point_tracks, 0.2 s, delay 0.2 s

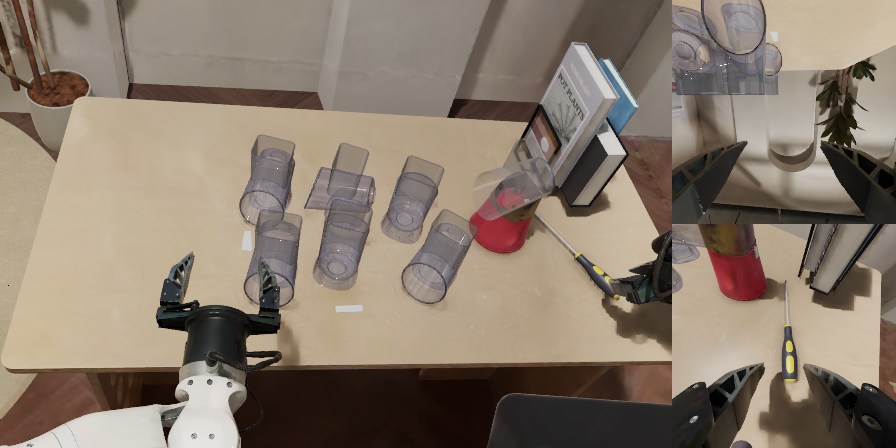R 501 92 1030, -30 4 95, 87 -39 29, 53. L -145 48 777, -4 -78 62, -99 -7 -14, 83. Camera 851, 14 -62 -77
0: (681.9, 279.9, 0.915)
1: (607.6, 285.4, 1.019)
2: (638.0, 268.3, 1.040)
10: (218.0, 342.9, 0.702)
11: (186.1, 258.1, 0.770)
12: (265.2, 262.5, 0.784)

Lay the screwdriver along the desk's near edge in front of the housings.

0: (679.2, 277.5, 0.926)
1: (606.4, 283.9, 1.030)
2: (636.3, 267.0, 1.051)
10: (218.3, 342.9, 0.702)
11: (185.8, 258.0, 0.769)
12: (265.8, 262.5, 0.784)
